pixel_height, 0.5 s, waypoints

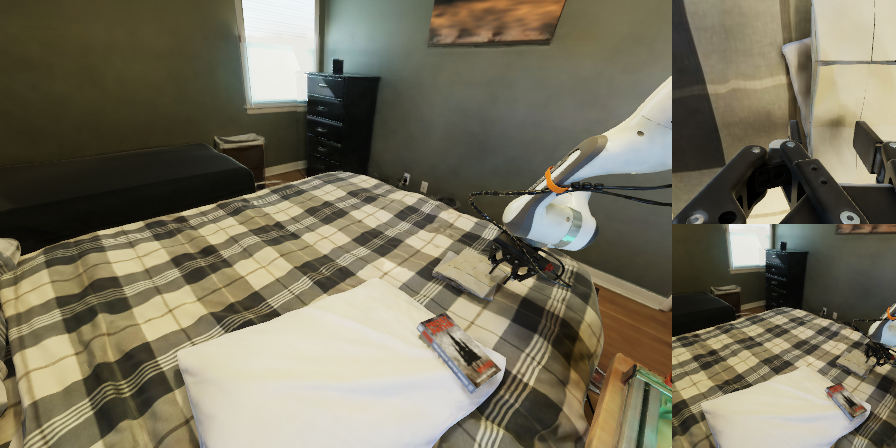R 560 559 644, -10 99 13, -60 -16 79, 44. Camera 710, 3 52 86, 100 -5 0

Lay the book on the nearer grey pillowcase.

R510248267500500500499
